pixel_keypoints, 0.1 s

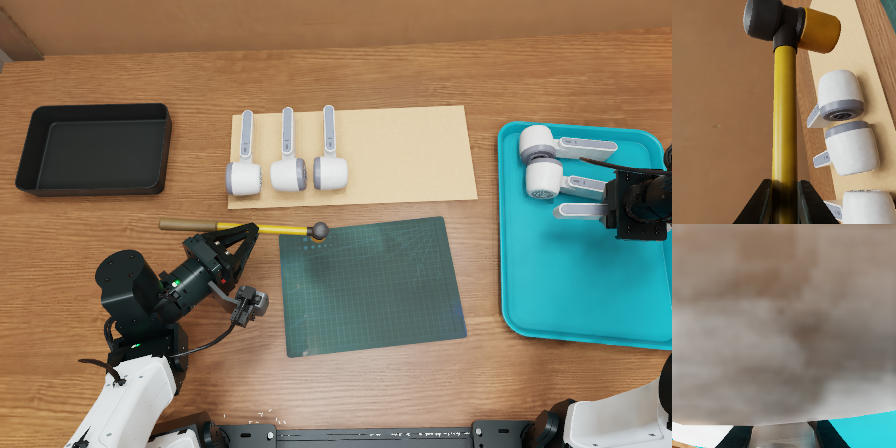R 433 -19 749, 3 11 99, -5 99 -11, 21. L -125 15 689, 67 -61 44, -10 50 86, 13. Camera 801, -2 -35 -94

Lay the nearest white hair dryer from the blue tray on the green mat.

R793474480744486482747505484 L349596500415520492414510508
